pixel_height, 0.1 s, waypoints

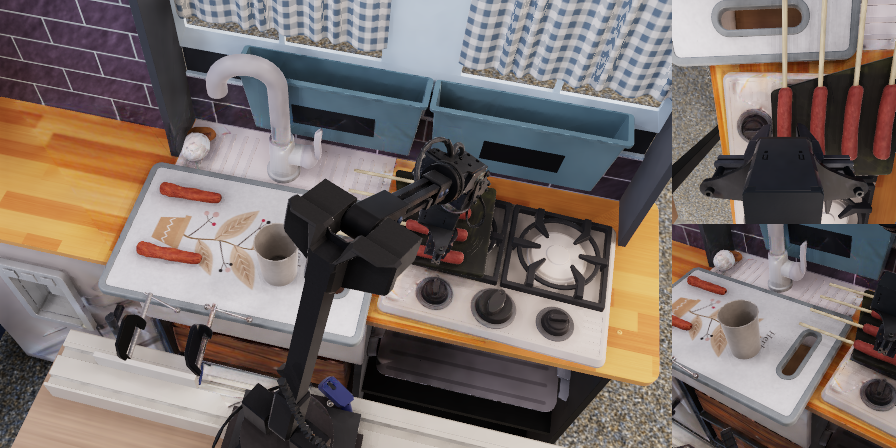R 144 809 504, -8 100 2, 26 0 97, 29. Camera 878, 1 84 55, 100 -1 0

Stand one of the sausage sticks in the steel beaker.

R437242068499500501499
